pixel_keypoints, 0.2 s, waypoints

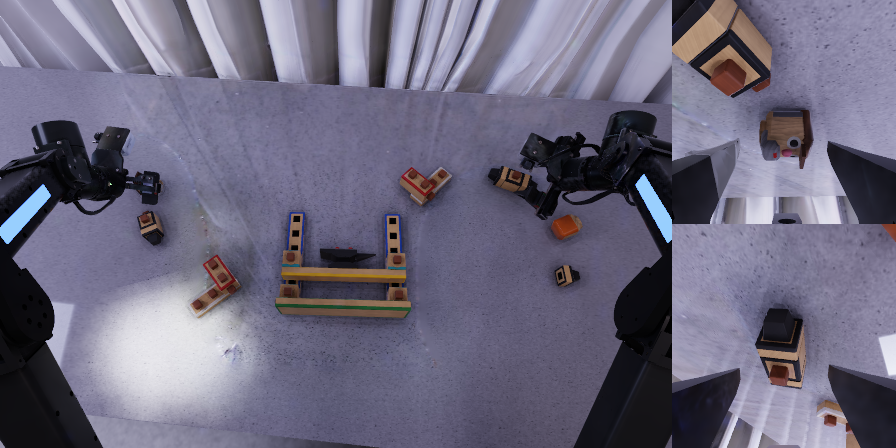R 380 -89 761, -32 -5 94, -52 84 -13, 66. L -395 -77 774, 9 -6 99, -99 -13 8, 76. Camera 709, -2 -42 -91

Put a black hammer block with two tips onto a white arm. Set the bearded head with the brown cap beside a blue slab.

R740428519696409516677459517 L268440516286438514332448513
